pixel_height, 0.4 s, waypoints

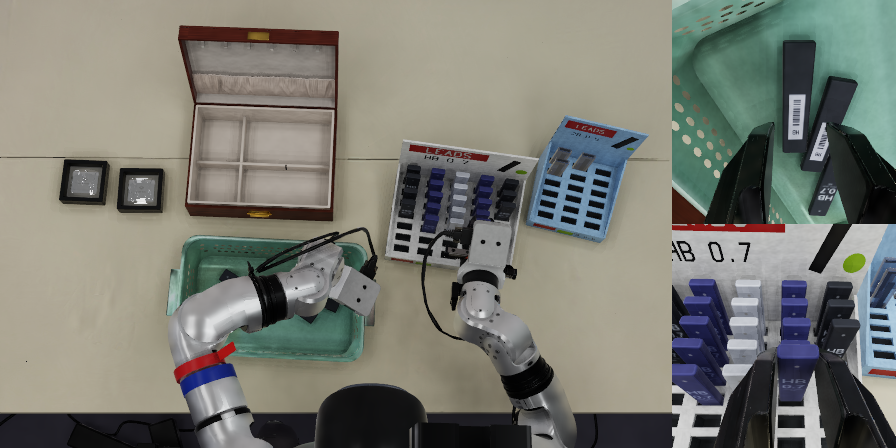R 209 1251 362, 13 42 90, 99 -1 -14, 19. L -31 1315 280, -5 100 -1, -42 -3 -91, 29. Camera 1367, 0 96 28, 100 0 0

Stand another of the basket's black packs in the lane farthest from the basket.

R482225110499501500487 L317293038501500498499
